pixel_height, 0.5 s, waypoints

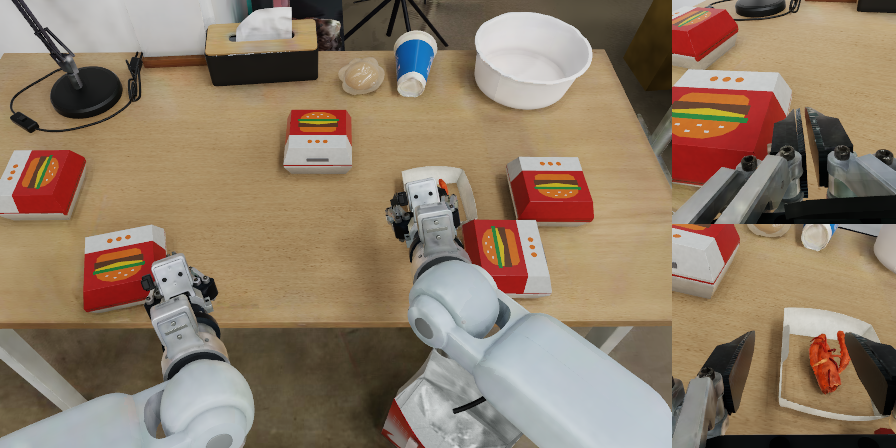R 125 660 529, 0 44 90, 97 -20 10, 61. L -249 664 412, -38 36 85, 91 0 40, 3. Camera 761, -1 82 58, 100 1 0

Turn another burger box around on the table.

R412182096498503500462 L171261082495491498499
